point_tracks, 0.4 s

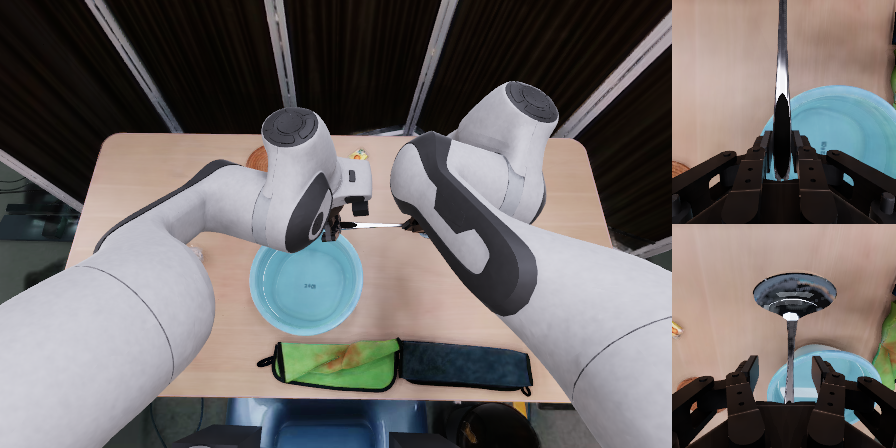R 140 -25 719, -26 36 90, 2 93 -36, 48. L -3 -3 750, 16 36 92, 3 93 -36, 17. Camera 906, 0 -36 -93
0: (439.9, 183.1, 0.611)
1: (406.6, 195.6, 0.731)
2: (410.0, 227.6, 0.706)
10: (323.3, 197.7, 0.640)
11: (335.0, 231.2, 0.743)
12: (334.5, 214.2, 0.757)

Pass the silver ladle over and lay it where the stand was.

0: (427.6, 197.0, 0.647)
1: (397.7, 206.7, 0.767)
2: (400.3, 237.6, 0.742)
10: (323.3, 197.8, 0.639)
11: (334.9, 227.3, 0.746)
12: (334.6, 218.0, 0.754)
